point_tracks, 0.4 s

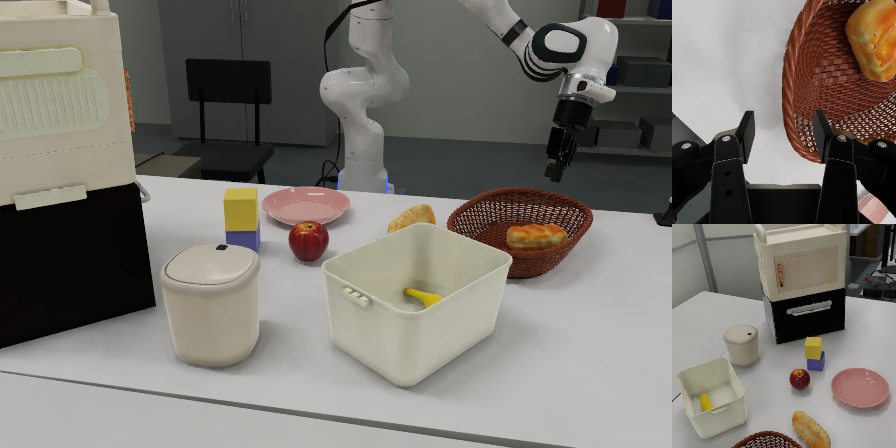R 479 -107 1312, -29 96 5, -56 -13 -82, 49. Camera 542, 0 -91 -41
0: (569.9, 123.0, 1.307)
1: (557.2, 178.5, 1.341)
2: (549.0, 172.3, 1.284)

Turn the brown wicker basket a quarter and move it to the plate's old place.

0: (574.1, 123.5, 1.299)
1: (560.8, 179.4, 1.330)
2: (553.2, 172.5, 1.273)
